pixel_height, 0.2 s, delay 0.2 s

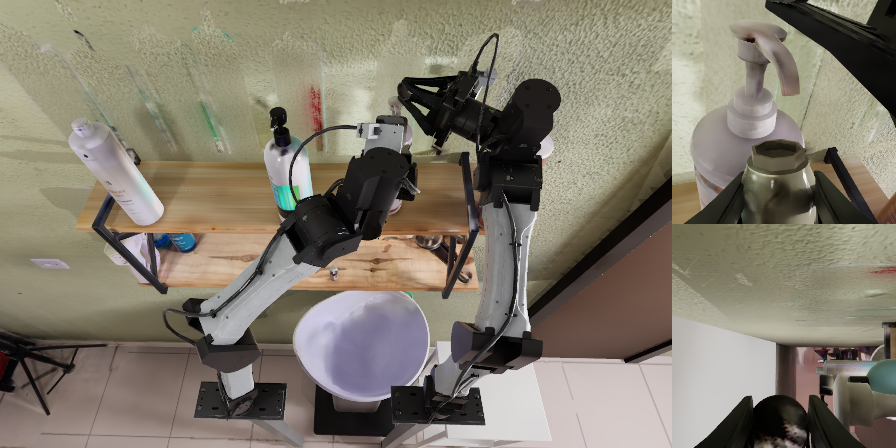R 109 391 513, -85 -12 52, -11 99 4, 27. L 92 473 462, 34 19 92, 93 -17 -32, 32. Camera 990, -2 83 55, 100 2 0

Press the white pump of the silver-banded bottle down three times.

R406102563486499493493 L396151517500500500494
